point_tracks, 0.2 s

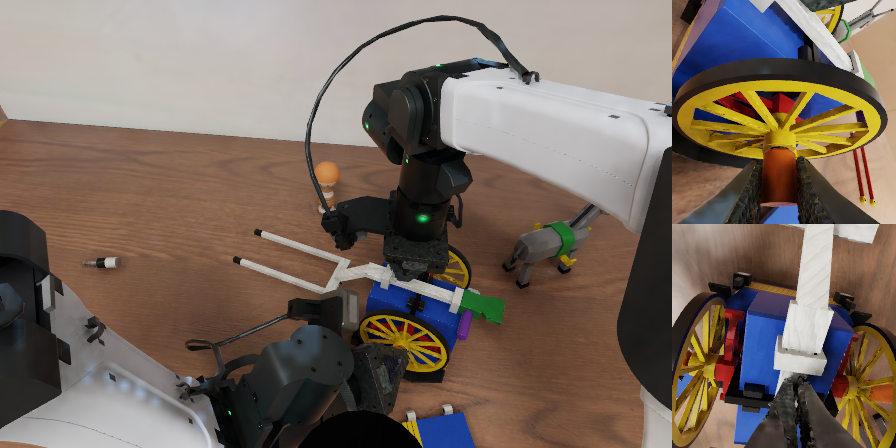R 88 60 558, -3 69 72, 13 -71 69, 0. L 65 162 523, 70 -10 71, 66 -31 -69, 18. Camera 567, 3 -70 -71
0: (421.7, 202.0, 0.471)
1: (405.5, 277.8, 0.551)
2: (405.9, 265.3, 0.565)
10: (317.3, 399.5, 0.438)
11: (403.4, 359.5, 0.510)
12: (379.5, 362.5, 0.536)

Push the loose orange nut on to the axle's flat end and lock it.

0: (421.6, 214.7, 0.476)
1: (408.0, 290.9, 0.552)
2: (408.2, 278.5, 0.567)
10: (317.9, 391.2, 0.438)
11: (398.8, 346.7, 0.515)
12: (378.6, 350.2, 0.537)
